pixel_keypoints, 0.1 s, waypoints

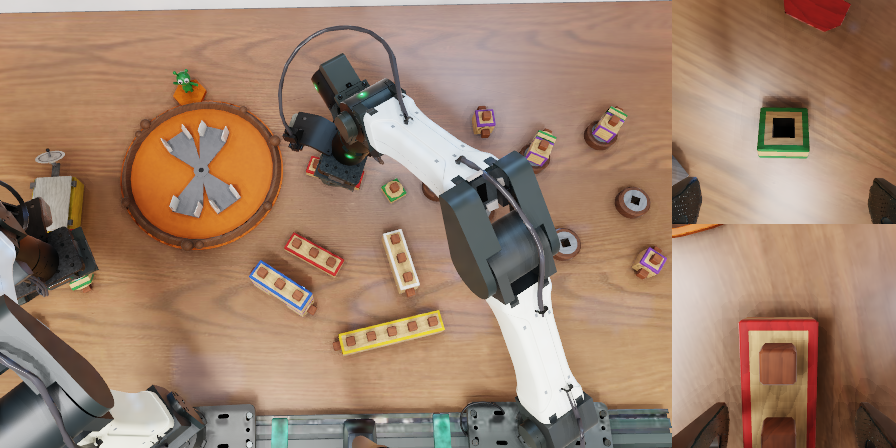R -3 -98 946, -25 22 94, 31 -90 29, 57. L -402 73 831, -4 24 97, 89 -43 14, 76. Camera 887, 0 -32 -95

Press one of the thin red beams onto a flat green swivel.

R515381509489451507504389509 L192552500264551501200597499
